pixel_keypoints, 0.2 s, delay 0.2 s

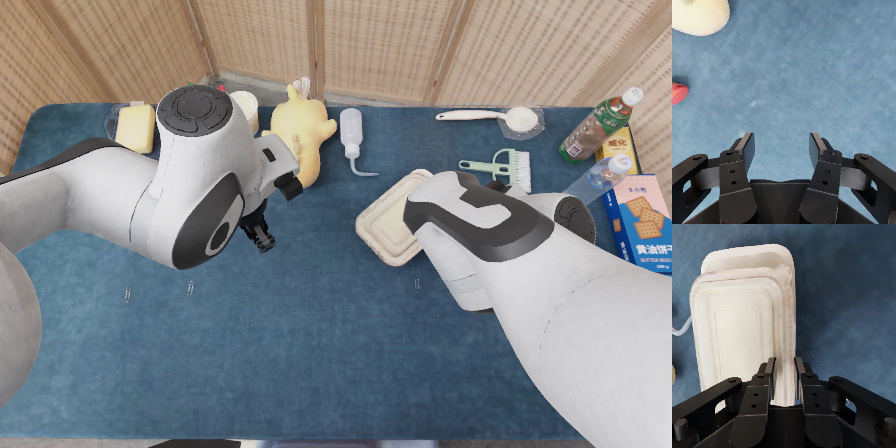R 181 24 790, -27 7 96, 61 78 12, 16. L -136 8 705, -1 36 93, 56 78 -29, 49. Camera 833, 1 -36 -93

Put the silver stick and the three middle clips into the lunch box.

R633507507595506508601518505 L405464498430533497408482499
